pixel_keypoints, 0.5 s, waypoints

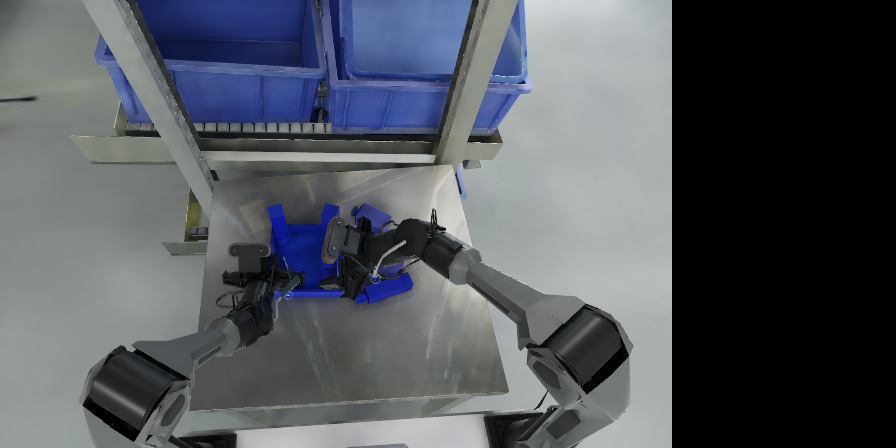R -8 80 809, -63 26 73, -21 85 -48, 61. L -142 78 901, 2 -41 91, -100 0 2, 6. Camera 849, -2 -49 -87

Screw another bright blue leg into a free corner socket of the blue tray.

R540529494497527490494589485 L425600500430554500439554500
